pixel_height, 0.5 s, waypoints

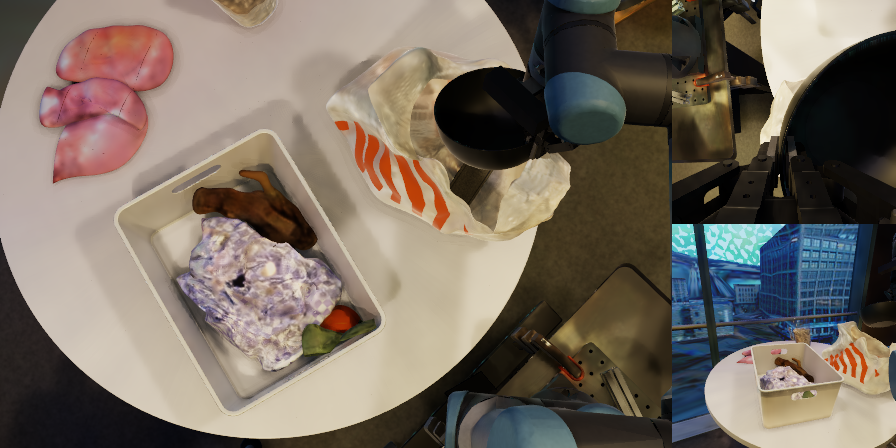R 266 1120 283, 2 93 -37, -59 30 75, 5. Camera 1512, 0 99 15, 100 0 0

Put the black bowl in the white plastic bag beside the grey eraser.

R545140382497491501495
